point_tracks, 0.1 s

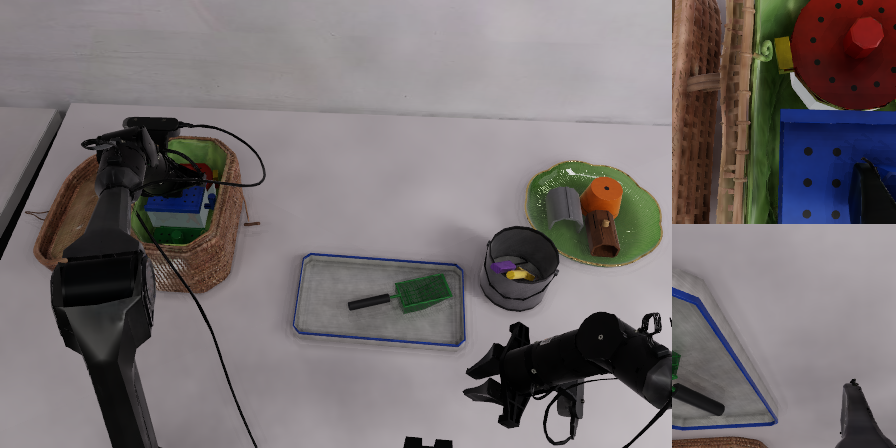R 197 224 909, -55 39 74, -26 76 -59, 27. L -276 -60 1102, 4 18 98, 100 5 -4, 18. Camera 957, 0 -62 -78
0: (544.7, 365.0, 0.821)
1: (479.1, 369.3, 0.923)
2: (474.6, 400.2, 0.895)
10: (150.2, 169.5, 0.984)
11: (183.6, 188.8, 1.101)
12: (161.6, 187.8, 1.102)

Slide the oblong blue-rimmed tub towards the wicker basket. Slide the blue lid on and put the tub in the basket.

0: (544.7, 365.0, 0.821)
1: (479.1, 369.1, 0.923)
2: (474.6, 400.4, 0.895)
10: (154.1, 171.7, 0.996)
11: (181.2, 193.8, 1.112)
12: (169.7, 193.3, 1.113)
